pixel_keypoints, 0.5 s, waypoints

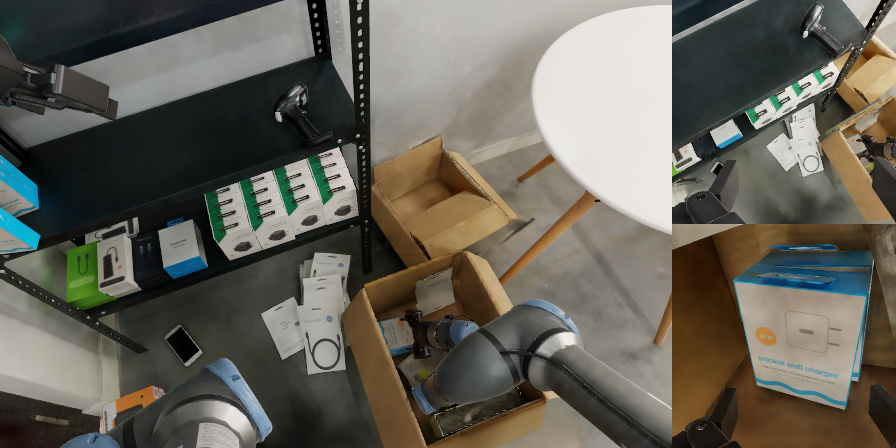R 222 355 1403, -40 21 89, 17 97 -15, 88. L -292 -131 493, 18 3 98, 98 11 -18, 88. Camera 1536, -10 -50 -86

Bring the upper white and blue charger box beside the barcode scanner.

R591669516566646513570688515
